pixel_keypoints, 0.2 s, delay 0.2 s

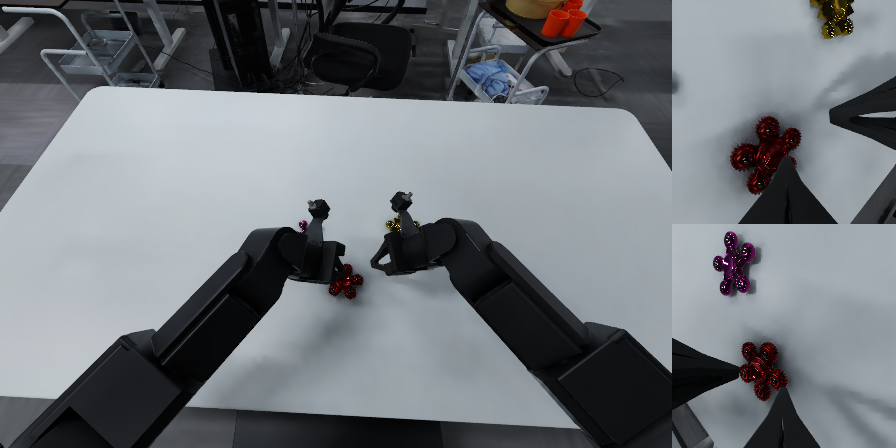R 76 74 567, -61 31 73, 78 5 63, 0. L 9 88 561, 59 32 75, 80 -5 -60, 0. Base. Camera 576, 1 -50 -86

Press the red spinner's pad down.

R595534514539557510546557510 L462551512509573509500572509 B500500500
